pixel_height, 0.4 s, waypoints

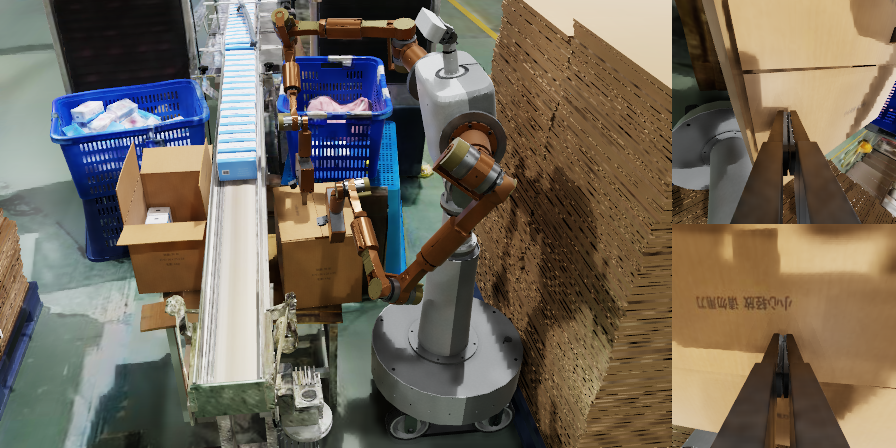R -109 1179 1863, -3 99 -14, -17 13 98, 0. L -10 1179 1696, -7 85 53, -11 -53 84, 0. Camera 1490, 0 56 83, 100 0 0

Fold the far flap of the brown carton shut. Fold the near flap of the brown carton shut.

R305200314500501500500 L333228315501500501500
